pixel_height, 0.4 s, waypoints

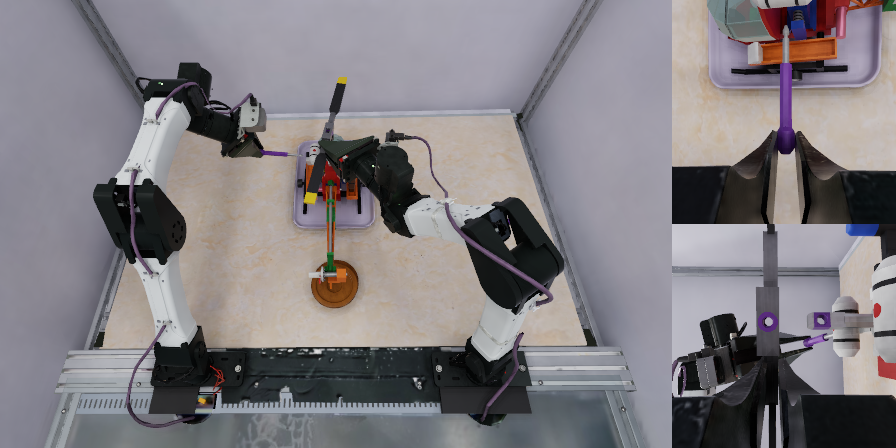R -36 616 547, -57 0 82, 0 100 0, 10. L -199 659 574, 75 64 14, 0 21 -98, 14. Camera 855, -2 87 49, 100 2 0

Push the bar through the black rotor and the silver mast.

R326145240501500501490 L268138220535523477486
